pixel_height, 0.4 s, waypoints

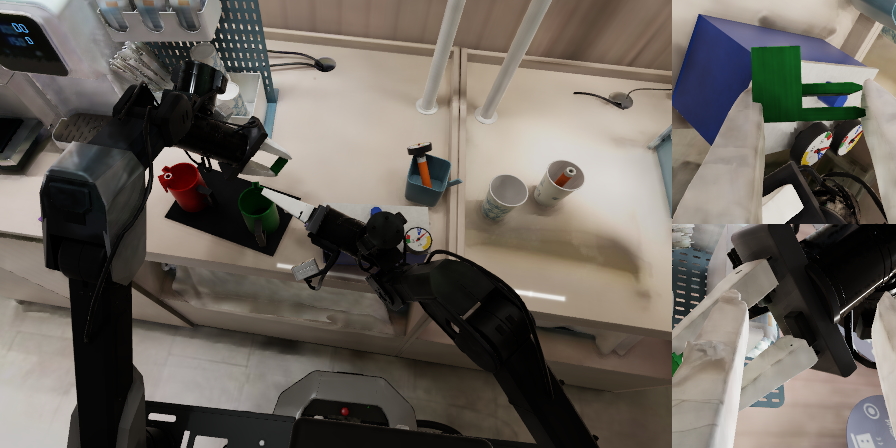R -106 557 334, -89 -23 40, 4 -90 -43, 46. L -106 580 415, 66 73 17, 63 -66 41, 39. Camera 762, 0 89 45, 100 0 0

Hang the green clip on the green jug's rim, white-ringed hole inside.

R271195209501500501499 L263161211477474489461
